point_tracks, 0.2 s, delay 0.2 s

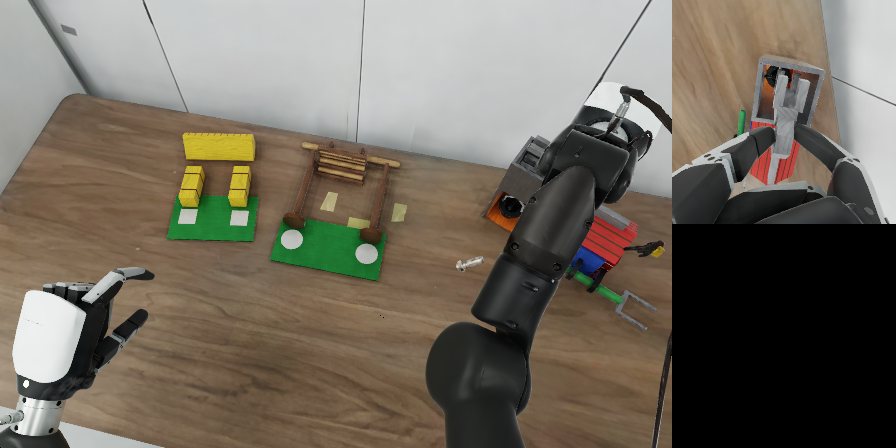R 325 -101 692, 3 43 90, 45 -81 37, 13, tips -7 138 176, -4 172 170, -12 129 110, -34 125 105, -51 127 109. L -248 94 630, 61 -17 78, 25 -89 -39, 47, tips 55 122 171, 51 190 164, 41 132 105, 62 129 97, 78 128 96. Camera 764, 0 -48 -88
0: (605.5, 95.9, 0.584)
1: (562.6, 161.3, 0.686)
2: (569.1, 143.4, 0.698)
3: (-0.007, 0.138, 0.176)
4: (-0.004, 0.172, 0.170)
5: (-0.012, 0.129, 0.110)
6: (-0.034, 0.125, 0.105)
7: (-0.051, 0.127, 0.109)
10: (43.7, 328.4, 0.537)
11: (146.0, 275.0, 0.617)
12: (141.1, 318.4, 0.643)
13: (0.055, 0.122, 0.171)
14: (0.051, 0.190, 0.164)
15: (0.041, 0.132, 0.105)
16: (0.062, 0.129, 0.097)
17: (0.078, 0.128, 0.096)

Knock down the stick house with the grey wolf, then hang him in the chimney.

0: (604.3, 99.1, 0.588)
1: (561.8, 160.2, 0.693)
2: (565.7, 149.6, 0.700)
10: (43.8, 328.5, 0.537)
11: (146.1, 274.5, 0.617)
12: (141.1, 319.0, 0.644)
